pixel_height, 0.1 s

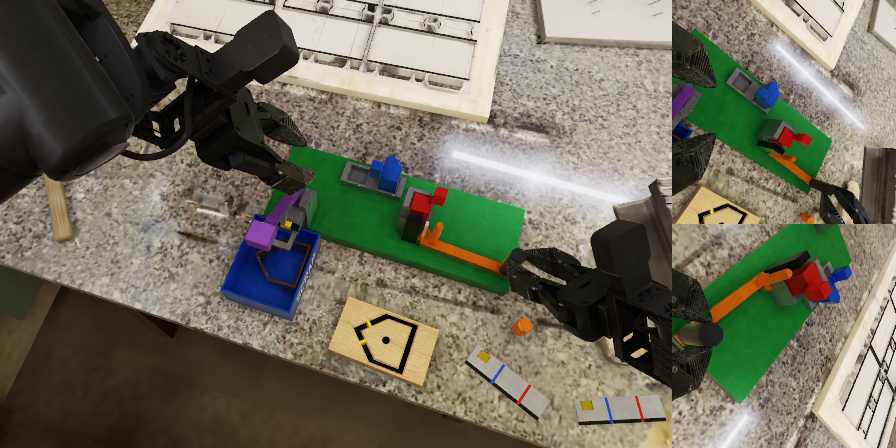R 267 703 273, -35 68 65, 87 -1 49, 22. L -40 565 358, 55 81 19, 27 5 -96, 44. Camera 796, 0 90 43, 100 0 0

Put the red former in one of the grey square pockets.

R513275092500499501478 L348155225499519504501
